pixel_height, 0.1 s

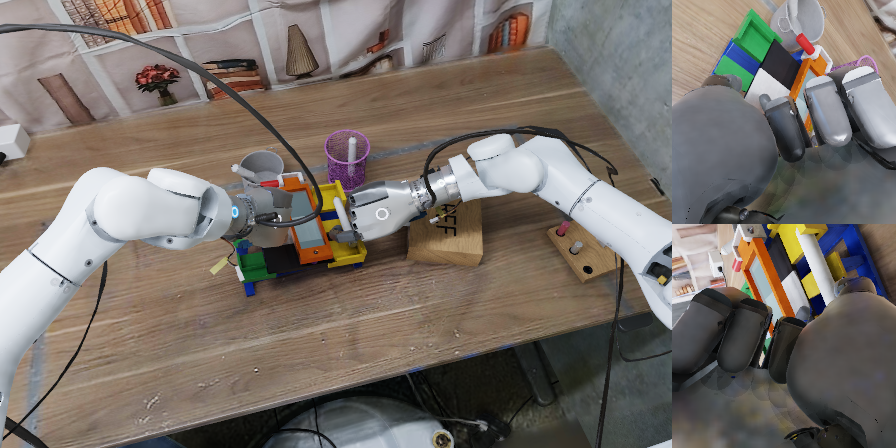R 27 798 527, -41 78 47, 90 26 35, 33, tips -36 -148 228, -31 -188 228, -10 -145 131, 11 -149 125, 27 -153 115. L -143 739 479, -42 75 52, 90 25 36, 27, tips -28 147 234, -27 181 234, -4 146 139, 19 148 135, 33 153 123. Camera 875, 0 83 55, 100 0 0

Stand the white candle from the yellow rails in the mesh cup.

R350229070499500500499i500501500l500500500 L252231136500500500501t500500500i500500500r500500500
